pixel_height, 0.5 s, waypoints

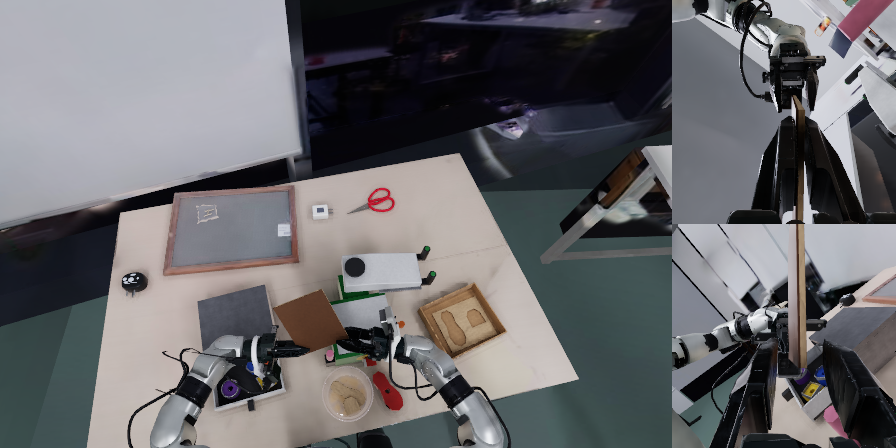R 20 863 213, -98 -12 15, 5 59 81, 31. L -62 886 195, 100 -6 3, 1 60 80, 5. Camera 1067, 1 87 50, 100 -1 0

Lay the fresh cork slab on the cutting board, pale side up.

R337336206500500500501 L305348181500500500495
